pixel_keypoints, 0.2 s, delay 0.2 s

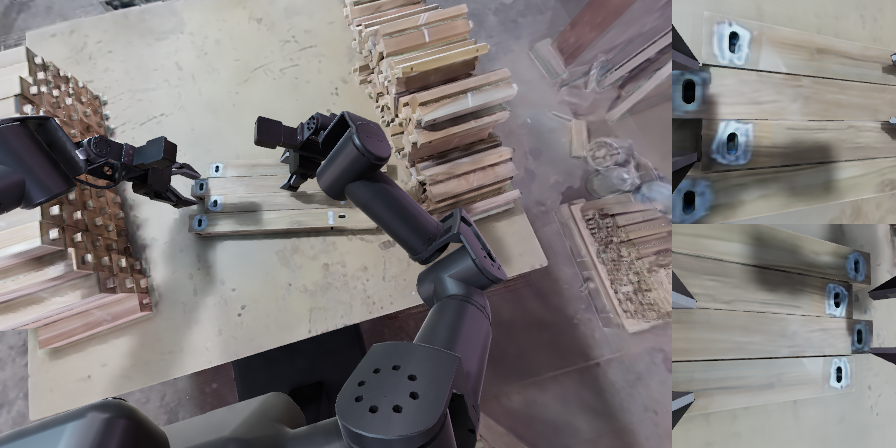R -120 -121 704, -56 23 80, -4 -97 25, 61. L -340 -82 696, 46 20 87, 6 97 -25, 61. Camera 725, 1 -25 -97

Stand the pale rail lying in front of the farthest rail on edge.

R474394500450447501451405499 L306418503356467504359424501
